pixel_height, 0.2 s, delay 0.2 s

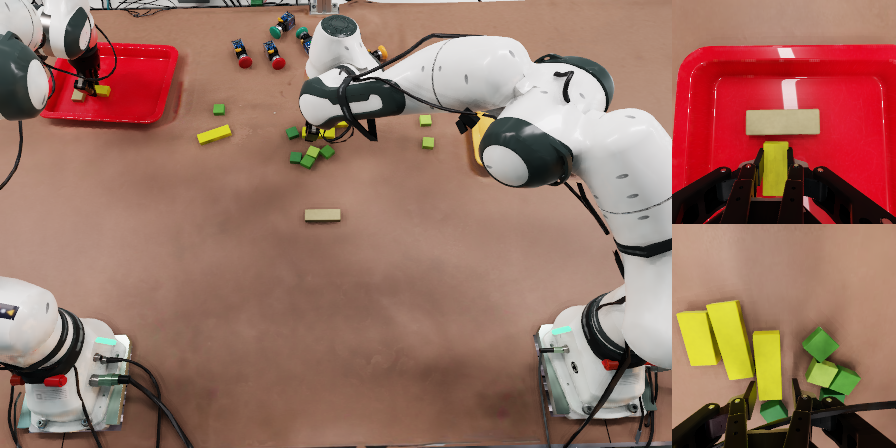R -78 992 707, -21 98 1, -4 0 -100, 44. L -662 994 849, -26 96 1, 7 1 100, 27. Camera 1016, -1 91 41, 100 1 0

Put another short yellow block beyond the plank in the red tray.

R306130020499501502460 L094087021500500503516
